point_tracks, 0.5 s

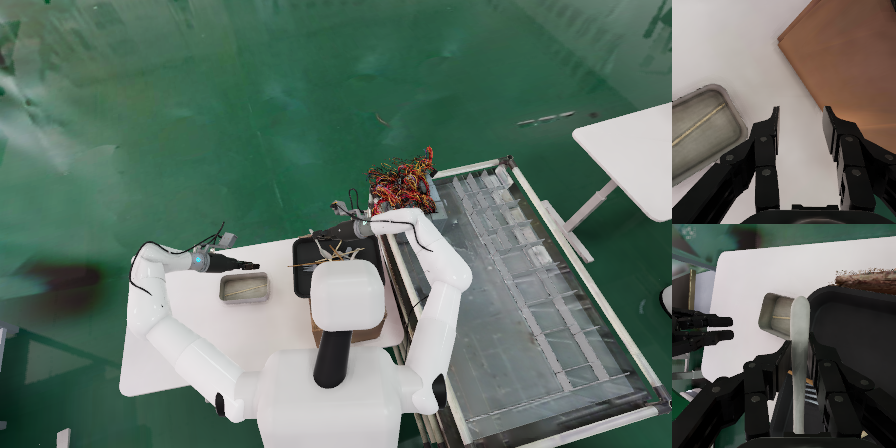R -82 50 1341, -72 15 68, 70 7 71, 12. L -320 162 1398, 53 14 83, 83 12 -55, 33. Camera 1581, -2 -52 -85
0: (337.2, 233.1, 1.259)
1: (310.9, 237.3, 1.330)
2: (317.2, 237.7, 1.352)
10: (229.6, 264.0, 1.298)
11: (258.5, 266.9, 1.383)
12: (248.9, 264.3, 1.412)

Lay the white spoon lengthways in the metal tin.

0: (334.8, 235.2, 1.259)
1: (305.4, 237.3, 1.312)
2: (308.6, 238.7, 1.329)
10: (236.1, 262.1, 1.266)
11: (269.0, 259.7, 1.333)
12: (261.2, 261.5, 1.369)
